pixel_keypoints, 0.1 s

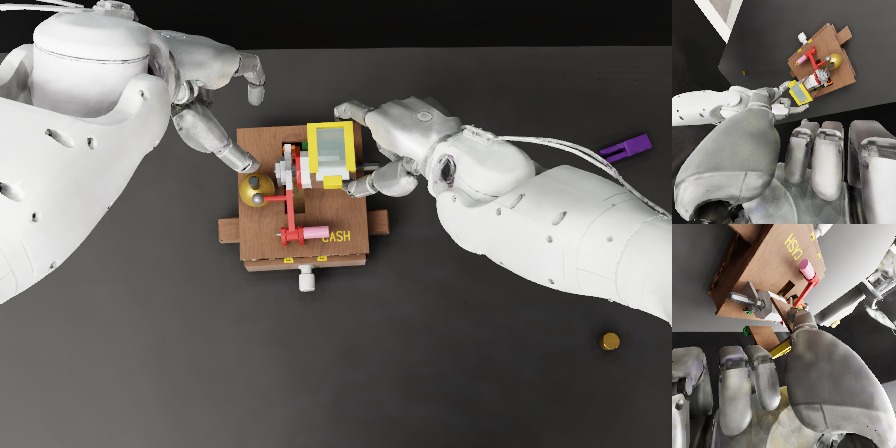R 18 -83 938, -50 21 84, 5 97 -22, 60, tips -56 -58 198, -53 -129 198, -23 -75 100, -5 -78 94, 15 -85 83. L -92 -89 745, 23 50 84, -1 -86 51, 68, tips -51 60 199, -50 140 199, -17 77 102, 2 78 96, 21 80 84. Camera 1026, 0 -23 -97

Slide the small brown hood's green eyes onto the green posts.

R569356504513382498514423508 L359238500409309501405422498t500500500i500500500m500500500l500500500
